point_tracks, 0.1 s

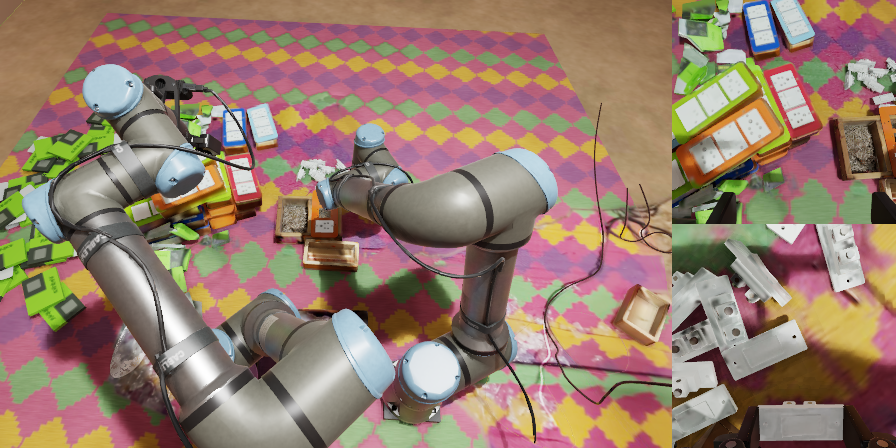R 74 -55 1252, -2 55 84, 68 62 -39, 57. L -309 -154 848, 2 8 100, 100 6 -2, 88. Camera 1062, 2 -55 -84
0: (362.0, 182.9, 1.151)
1: (350.9, 199.6, 1.267)
2: (367.8, 214.0, 1.237)
10: (169.0, 136.1, 0.728)
11: (218.1, 154.4, 0.847)
12: (169.0, 151.7, 0.849)

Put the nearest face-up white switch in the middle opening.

0: (362.4, 179.0, 1.138)
1: (355.5, 199.9, 1.245)
2: (363.6, 206.7, 1.231)
